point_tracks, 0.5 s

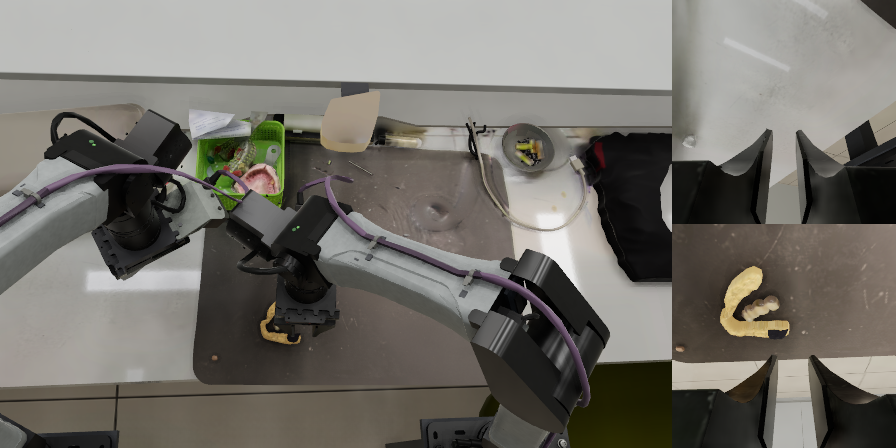R -45 141 803, -8 39 92, 100 6 6, 25. L -281 55 778, -10 37 92, 51 82 -28, 19. Camera 853, 10 -37 -92
0: (306.3, 303.0, 0.692)
1: (287.1, 324.9, 0.801)
2: (319.6, 326.6, 0.804)
10: (102.1, 232.7, 0.667)
11: (132.9, 276.9, 0.773)
12: (121.0, 252.7, 0.783)

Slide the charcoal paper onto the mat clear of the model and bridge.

0: (296.8, 307.7, 0.700)
1: (278.0, 327.8, 0.809)
2: (310.5, 329.9, 0.812)
10: (102.4, 233.0, 0.668)
11: (132.5, 277.2, 0.773)
12: (121.0, 253.7, 0.784)
